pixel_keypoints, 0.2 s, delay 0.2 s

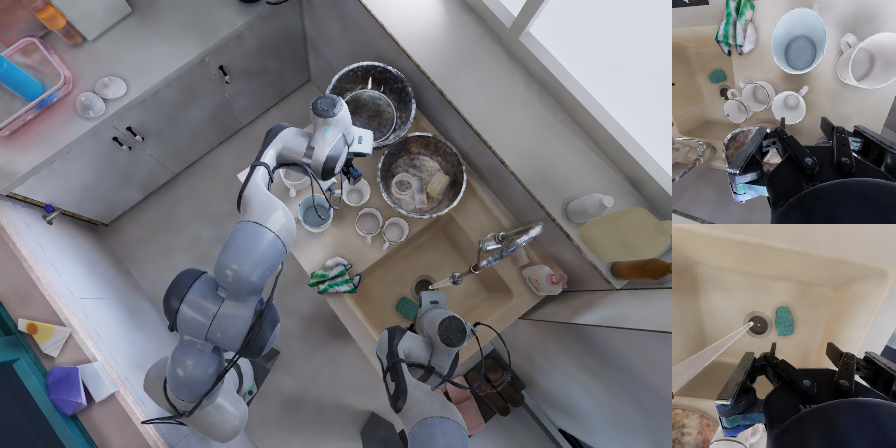R 245 287 1331, -4 14 99, -71 70 -13, 80. L 25 -143 1260, 12 31 94, -62 -72 32, 60. Camera 1562, -1 -17 -99

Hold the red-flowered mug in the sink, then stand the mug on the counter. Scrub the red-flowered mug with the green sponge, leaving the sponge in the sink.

R591646501593621501568660500 L504396501501413500517438502
